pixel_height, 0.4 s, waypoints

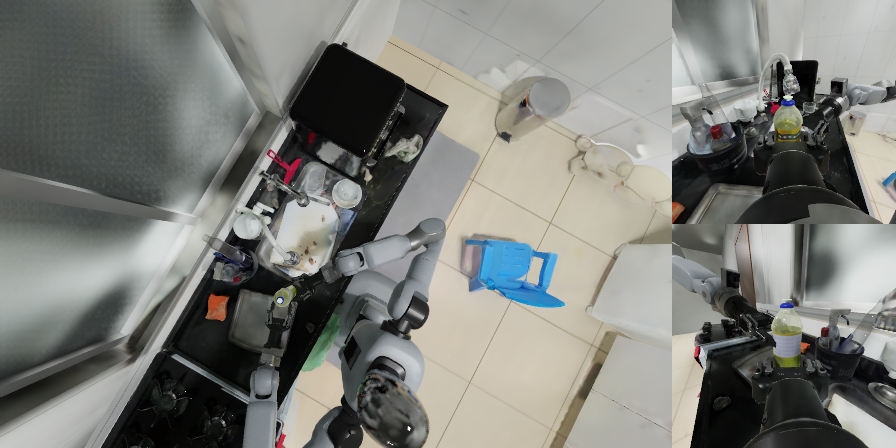R -198 1301 -187, -85 26 -45, -47 0 88, 54. L -203 1262 -193, 15 34 93, 99 0 -16, 54. Camera 1572, 0 100 8, 100 0 0

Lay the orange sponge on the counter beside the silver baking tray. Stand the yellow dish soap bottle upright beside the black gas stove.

R286295271500500500459 L284298310500501499459
